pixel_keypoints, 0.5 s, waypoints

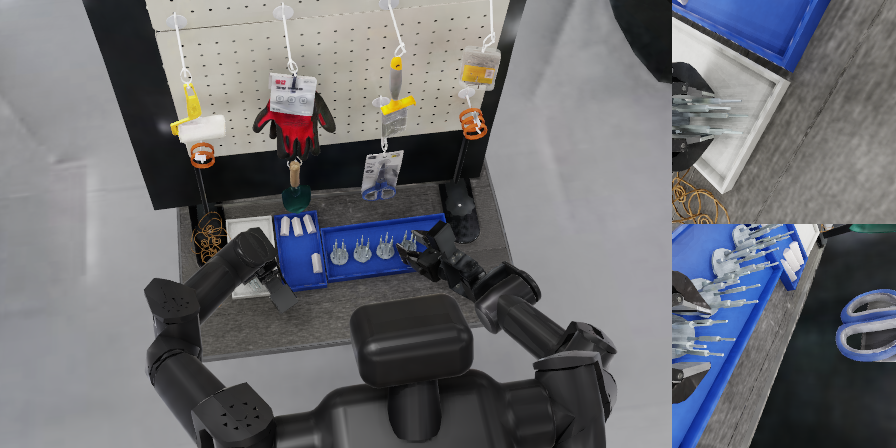R 165 44 1916, -59 -36 72, 73 -61 30, 44. L -195 105 1896, -19 22 96, -79 54 -28, 30. Camera 1761, 0 -46 -89

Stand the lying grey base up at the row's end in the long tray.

R611561498564544498585516499 L419556500410574502417567498
